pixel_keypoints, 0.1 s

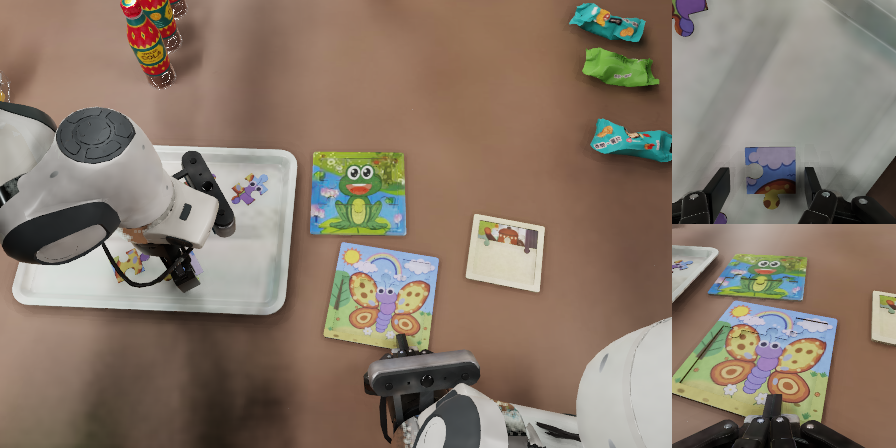R 93 170 848, -7 -42 90, 99 -9 4, 0. L -231 58 903, 0 42 91, 50 78 -36, 62. Camera 861, -1 -42 -91

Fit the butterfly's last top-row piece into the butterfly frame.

R585776519562690517576688517 L327511509361594507339529508
